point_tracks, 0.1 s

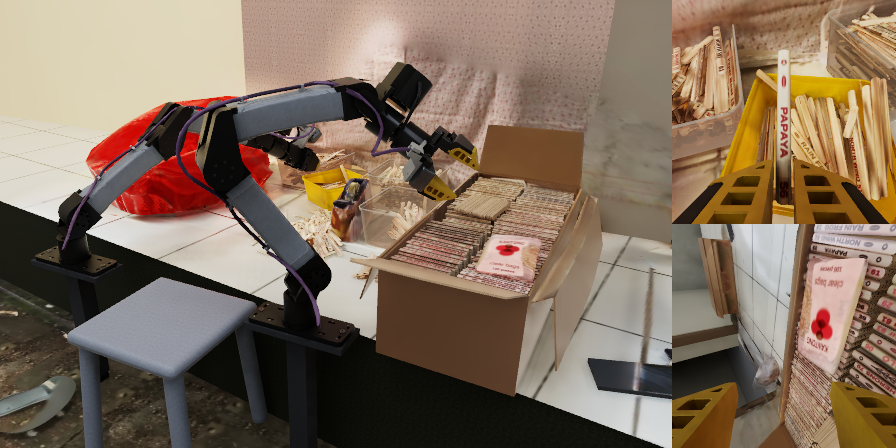R 216 -76 991, 79 61 -7, -51 71 48, 56. L -64 -177 1715, 65 24 72, 66 30 -69, 8. Camera 614, 0 -92 -38
0: (405.8, 138.0, 0.999)
1: (475.3, 163.0, 0.973)
2: (448.1, 196.1, 1.010)
10: (286.0, 151.3, 1.628)
11: (317.7, 165.7, 1.705)
12: (311.7, 163.6, 1.725)

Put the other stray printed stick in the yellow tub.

0: (405.9, 138.1, 1.000)
1: (475.5, 163.0, 0.973)
2: (448.1, 196.3, 1.010)
10: (289.4, 148.5, 1.635)
11: (321.3, 162.8, 1.709)
12: (317.4, 161.3, 1.724)
